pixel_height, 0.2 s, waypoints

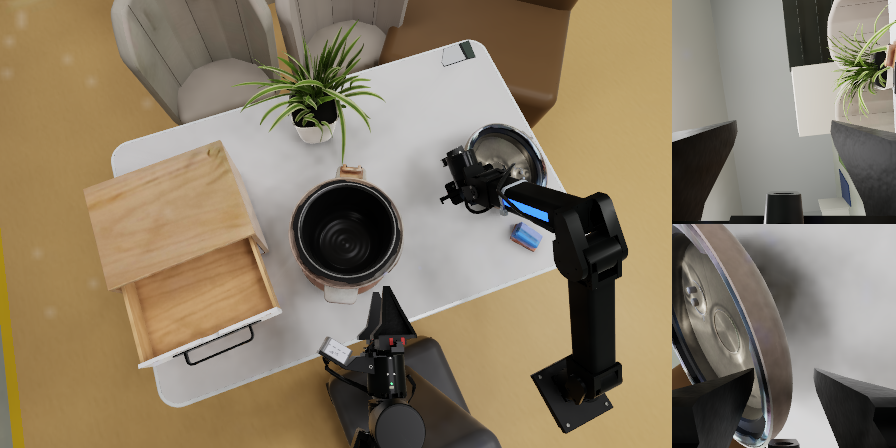R 369 963 399, 33 84 44, -83 48 -29, 50. L 73 611 60, -3 1 100, -12 99 -1, 70. Camera 1064, 0 96 28, 100 0 0

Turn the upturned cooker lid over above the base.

R472181089500499502460 L382297453500500500501
